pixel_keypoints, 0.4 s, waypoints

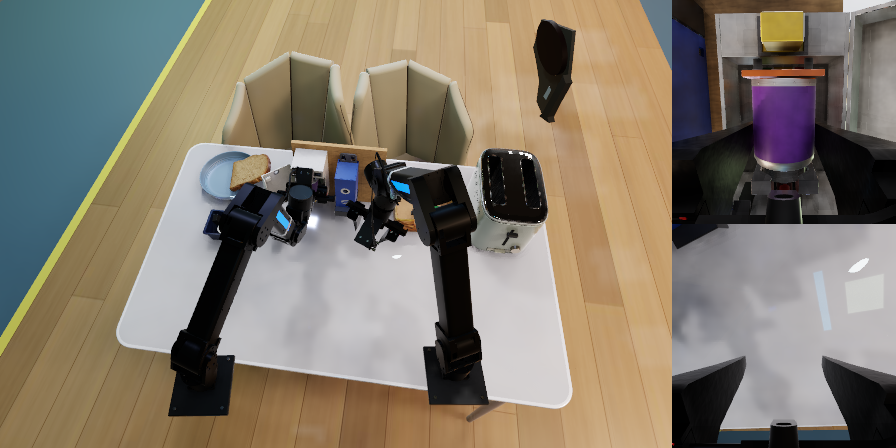R 91 26 1089, -20 56 81, 87 48 -11, 69. L -77 -130 1209, 14 -65 75, -99 -11 9, 47. Camera 1101, -3 -53 -84

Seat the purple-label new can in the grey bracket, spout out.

R546476500518501500548527500 L467472498461432497489437495
